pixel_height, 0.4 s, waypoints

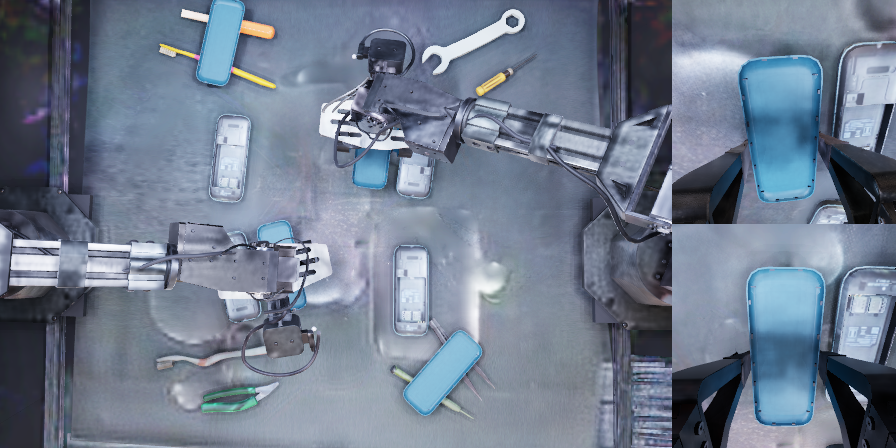R 39 824 175, 0 100 0, 99 0 -12, 50. L -99 824 -8, -1 100 0, -98 -1 -22, 50. Camera 858, -2 100 7, 100 2 0

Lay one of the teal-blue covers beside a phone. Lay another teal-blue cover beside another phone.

R373146014500499499489 L282266014501500499490
